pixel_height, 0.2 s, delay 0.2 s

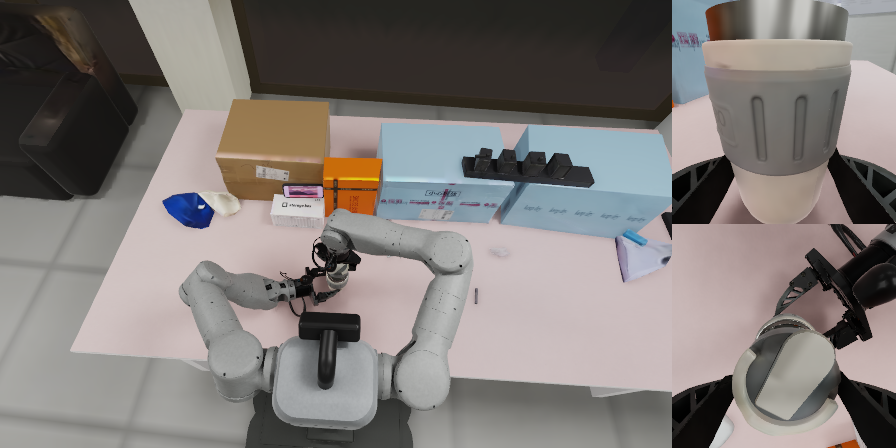R 5 1174 515, 0 100 1, -92 0 39, 77. L -2 1308 512, 94 21 27, 27 0 -96, 69. Camera 1358, 0 87 50, 100 0 0

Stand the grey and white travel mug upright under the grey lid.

R337268168500501500459 L336281042501499498459
